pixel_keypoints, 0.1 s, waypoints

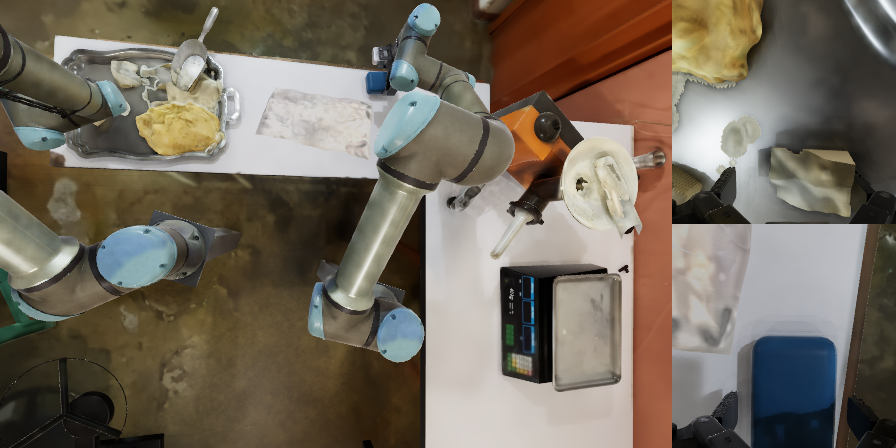R 168 -504 1061, -18 1 98, -9 -100 0, 87. L -718 -351 923, -5 -12 99, -72 69 4, 88. Camera 1051, 18 -2 -98

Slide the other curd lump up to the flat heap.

R561256489550309490547260490 L236309502257344502282309501
